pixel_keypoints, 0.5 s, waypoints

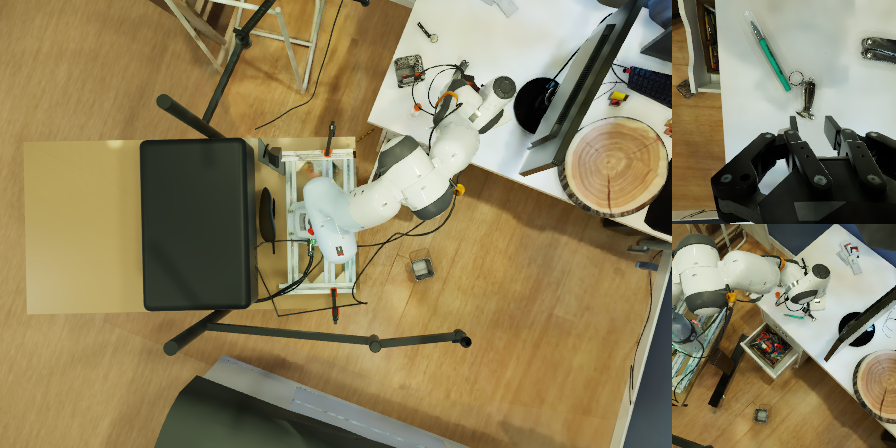R 477 -385 1849, 2 -1 100, 29 -96 -2, 35. Camera 1982, -2 0 -100

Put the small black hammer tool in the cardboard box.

R646320531634343529640322530
